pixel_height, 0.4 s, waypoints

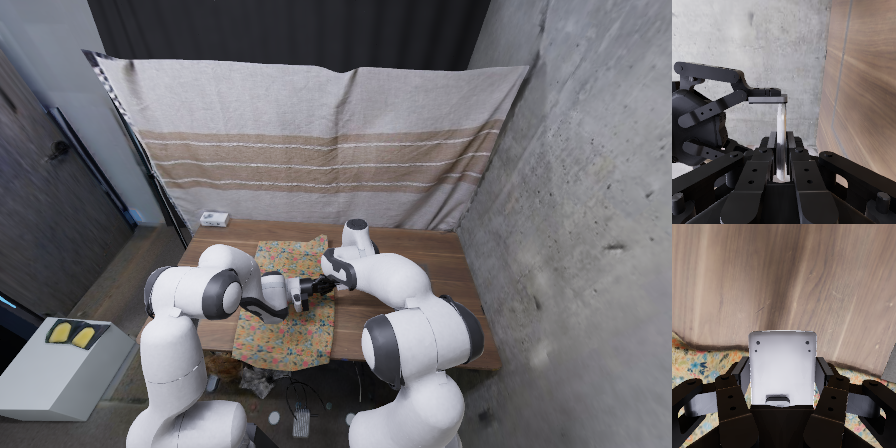R 86 961 614, 0 100 -1, 17 -1 -99, 54. L 41 971 610, 98 0 18, 0 100 -1, 7. Camera 1160, 2 72 70, 100 -3 0

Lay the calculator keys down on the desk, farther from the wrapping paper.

R349280200501499500460 L339283190500500500497
